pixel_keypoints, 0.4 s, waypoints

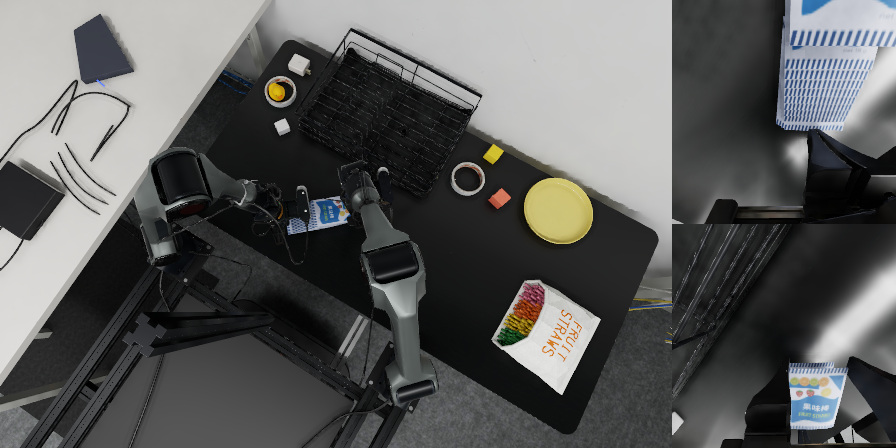R 51 -47 1059, 5 22 97, 16 96 -22, 72. L -143 -6 1090, 8 19 98, 15 97 -21, 0. Camera 1081, 0 -21 -98

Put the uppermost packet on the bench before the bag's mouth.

R579500481572492482571539483 L438482502449502502448491502
